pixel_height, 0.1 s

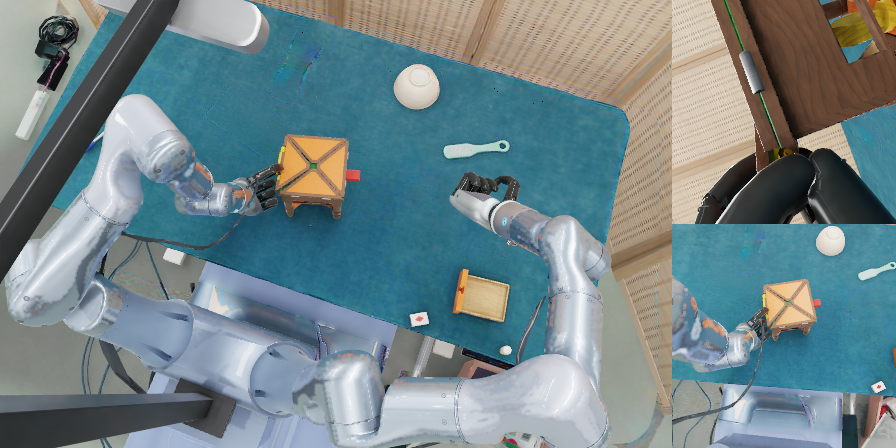R 295 874 361, 68 38 63, -50 86 2, 0, tips -15 94 103, -39 100 139, -39 76 93, -50 75 74, -64 75 60. L -116 1062 459, 55 12 83, -35 93 10, 13, tips 9 97 114, 33 106 145, 30 72 85, 43 78 70, 57 75 56. Camera 1224, 0 95 30, 100 0 0

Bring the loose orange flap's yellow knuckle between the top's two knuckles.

R503176350t500500501i500499500 L281167162500500500511t501499502i500502501r500500500
